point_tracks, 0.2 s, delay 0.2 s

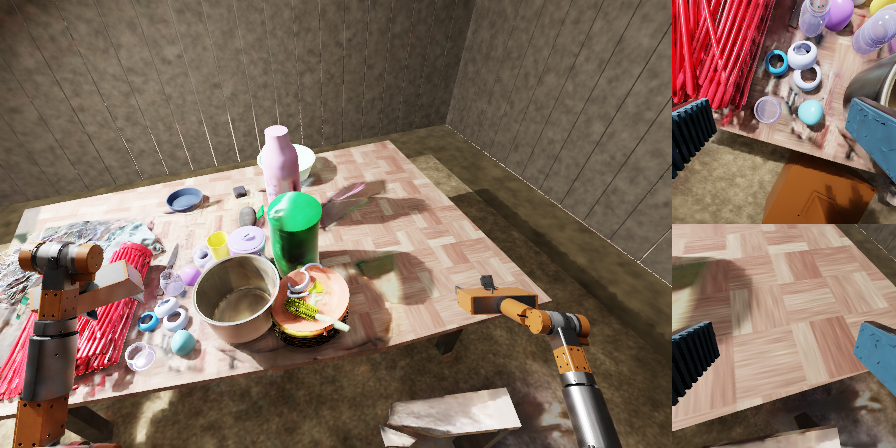R 396 189 909, 1 0 100, 100 -3 -1, 88. L -506 188 738, -16 48 86, 89 -31 34, 88. Base. Camera 885, 0 -73 -68
0: (496.4, 300.8, 0.789)
1: (456.5, 290.9, 0.909)
2: (494.7, 289.9, 0.908)
10: (90.7, 289.9, 0.634)
11: (142.2, 296.6, 0.756)
12: (89.6, 315.3, 0.719)
base: (0.000, 0.000, 0.000)

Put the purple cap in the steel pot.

10: (90.7, 290.0, 0.634)
11: (142.2, 296.6, 0.756)
12: (89.6, 315.3, 0.719)
base: (0.019, 0.000, -0.027)
